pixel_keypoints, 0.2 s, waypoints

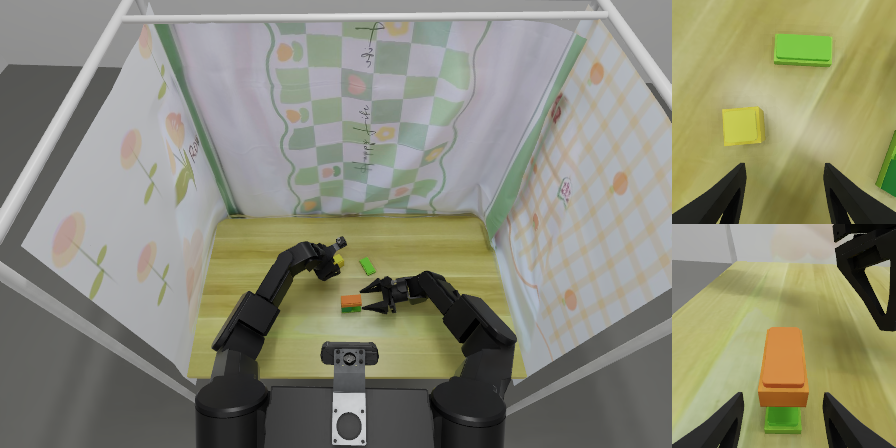R 90 238 1273, -96 22 18, -9 -83 55, 52. L -8 139 1320, 47 28 84, 48 71 -51, 52. Camera 1249, -2 -56 -83

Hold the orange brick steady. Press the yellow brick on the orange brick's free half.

R565602500530631498526595502 L479546504504570503491542506
